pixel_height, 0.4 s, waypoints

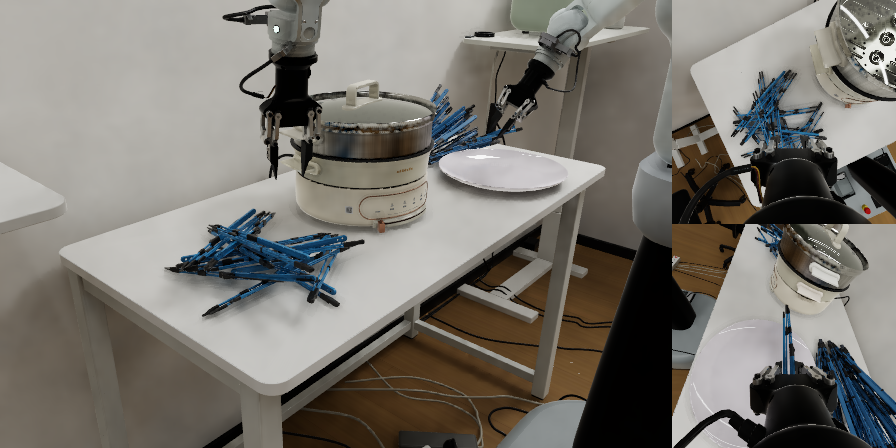R 382 378 1408, -57 79 -21, -69 -32 64, 25. L -73 308 910, -6 99 9, 92 2 39, 44. Camera 483, 0 40 92, 100 0 0

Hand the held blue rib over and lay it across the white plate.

R480144072500499502475 L268195140498481498501
